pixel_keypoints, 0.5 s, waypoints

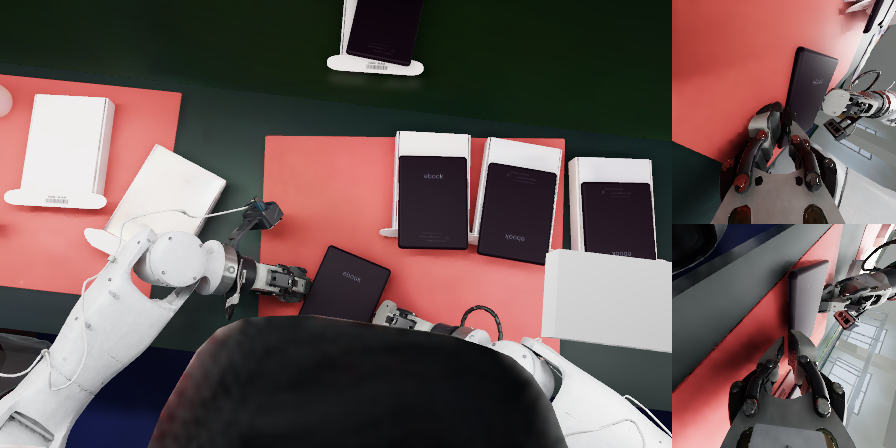R 71 153 972, -71 -19 68, -57 -40 -71, 5. L -53 103 993, 75 21 62, 65 -6 -76, 0. Camera 1004, 0 -18 -98

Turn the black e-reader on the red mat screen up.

R602672471544639475532630465 L409578500474596499467596499
